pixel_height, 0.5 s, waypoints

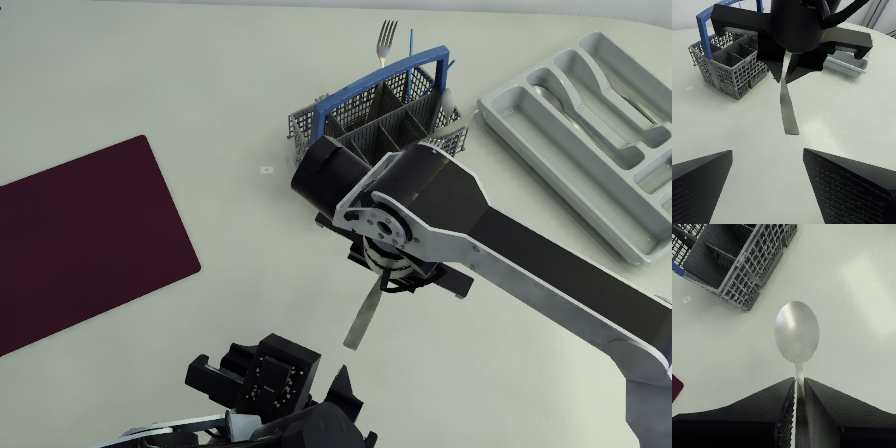R 71 630 276, 7 97 25, 88 5 -47, 7. L -14 575 149, 31 69 66, 91 -2 -41, 53. Camera 833, 1 89 46, 100 -2 0

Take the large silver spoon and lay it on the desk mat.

R379268203500500500493 L322371261500502502491
